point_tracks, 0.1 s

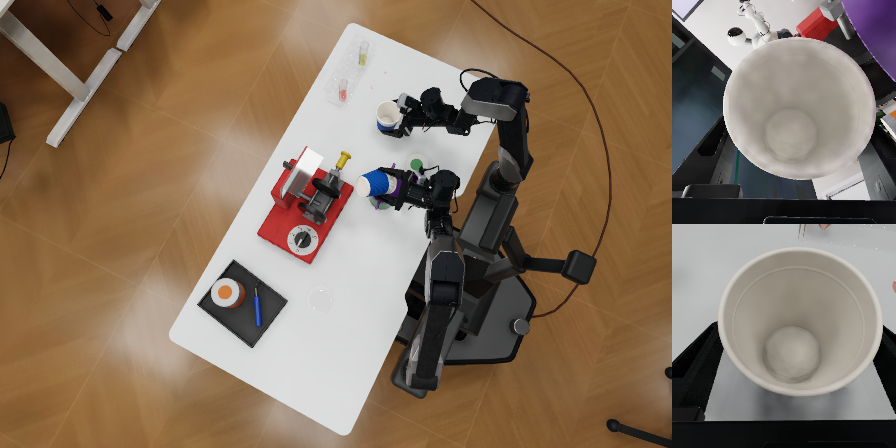R 166 -335 1410, -83 -13 55, 29 -93 22, 94. L 119 -114 1230, -91 -34 24, -13 79 60, 71. Camera 1357, -1 -23 -97
0: (424.5, 117.2, 1.344)
1: (384.0, 133.4, 1.398)
2: (393.6, 101.4, 1.422)
10: (421.3, 196.6, 1.201)
11: (376.4, 196.2, 1.258)
12: (382.8, 168.1, 1.203)

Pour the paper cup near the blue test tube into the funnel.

0: (425.8, 116.1, 1.337)
1: (385.1, 132.7, 1.391)
2: (394.7, 100.4, 1.416)
10: (419.9, 197.0, 1.196)
11: (375.8, 196.5, 1.258)
12: (380.6, 169.4, 1.202)
